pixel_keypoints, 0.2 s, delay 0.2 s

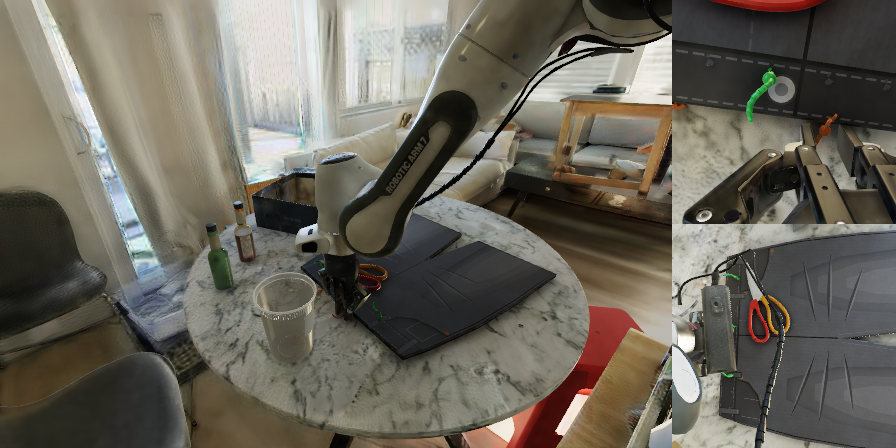R 17 193 718, 4 89 45, 69 30 -66, 24. Camera 515, -3 -89 -45

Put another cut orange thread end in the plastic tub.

R503565508498624510513640505
